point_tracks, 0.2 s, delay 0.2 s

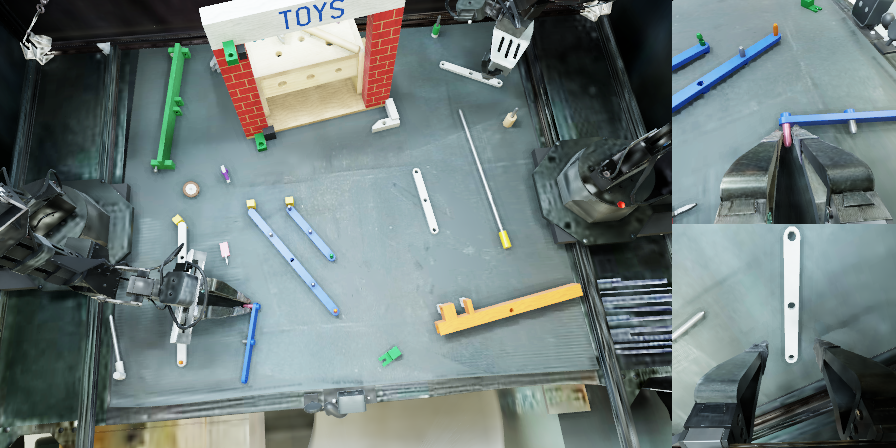R 304 -310 918, -15 25 96, 39 -87 29, 39. L -159 141 806, 90 23 37, -11 94 -32, 6. Camera 818, -1 -32 -95
0: (522.1, 26.7, 0.803)
1: (485.5, 78.4, 0.910)
2: (494.3, 55.2, 0.927)
10: (172.9, 293.2, 0.762)
11: (243.0, 312.9, 0.802)
12: (245.6, 297.8, 0.810)

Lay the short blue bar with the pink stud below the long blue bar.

0: (522.1, 26.6, 0.803)
1: (485.5, 78.4, 0.910)
2: (494.4, 55.2, 0.927)
10: (167.2, 286.9, 0.731)
11: (240.1, 306.4, 0.774)
12: (242.1, 294.5, 0.781)
